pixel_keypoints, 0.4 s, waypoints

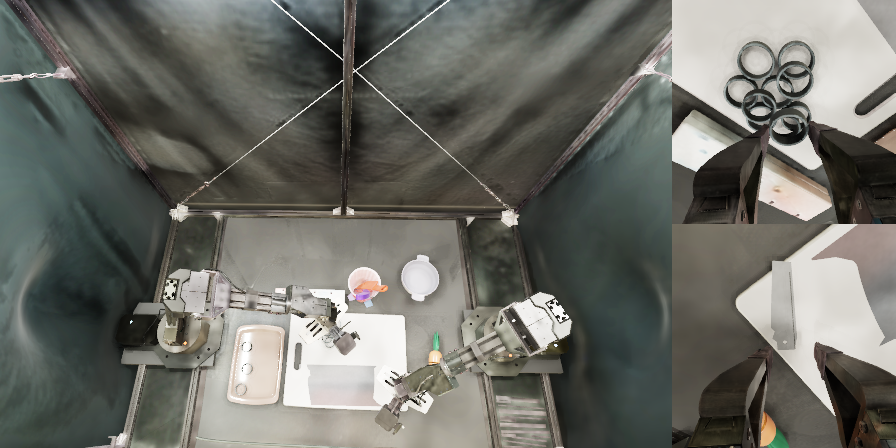R 185 470 1104, 2 44 90, -81 -52 27, 34. L -41 306 1162, -4 45 89, -72 61 -33, 30. Camera 1234, 0 -45 -89

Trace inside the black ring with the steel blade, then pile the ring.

R570742492569754494556739491 L488638494484657497492646492
